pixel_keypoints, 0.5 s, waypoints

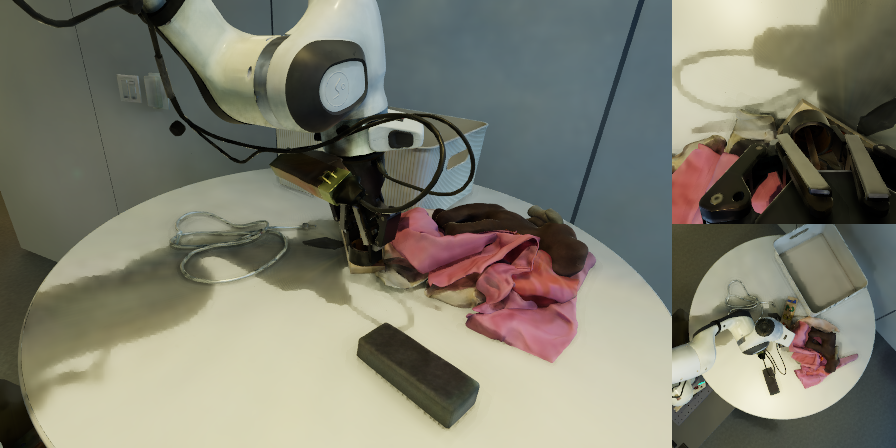R 44 38 633, 11 84 53, -61 -37 70, 46. Camera 343, 3 -90 -44

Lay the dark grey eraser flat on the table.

R523432500547553493513522508
